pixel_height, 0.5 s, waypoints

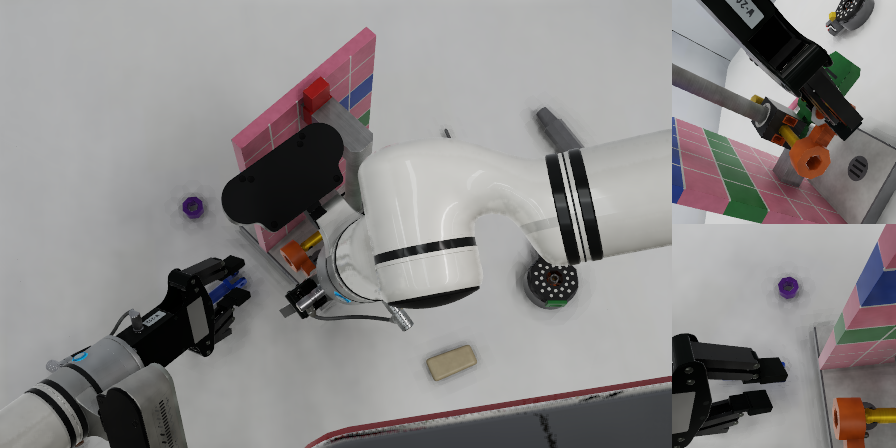R -12 727 220, -18 96 21, 78 1 63, 26. L -102 751 225, 58 47 67, 9 77 -63, 30. Camera 831, 0 93 36, 100 0 0

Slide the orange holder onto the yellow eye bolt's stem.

R326277105500500500474 L231283080500500500501
